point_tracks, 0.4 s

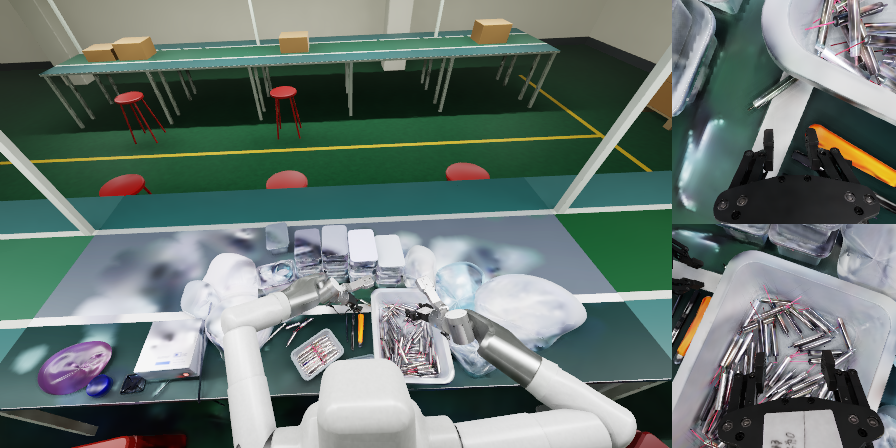R 289 310 1036, -22 8 97, 93 -29 24, 50. L 91 336 1190, 48 39 78, 43 67 -60, 29. Camera 1161, -3 -69 -72
0: (433.6, 316.9, 0.920)
1: (406.8, 312.6, 1.028)
2: (423.4, 305.7, 1.045)
10: (344.5, 298.8, 1.096)
11: (360.5, 309.1, 1.175)
12: (354.9, 299.3, 1.205)

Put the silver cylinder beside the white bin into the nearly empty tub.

0: (433.5, 317.0, 0.920)
1: (406.9, 312.6, 1.028)
2: (423.4, 305.8, 1.045)
10: (345.3, 292.4, 1.116)
11: (360.1, 306.6, 1.187)
12: (357.7, 295.7, 1.217)
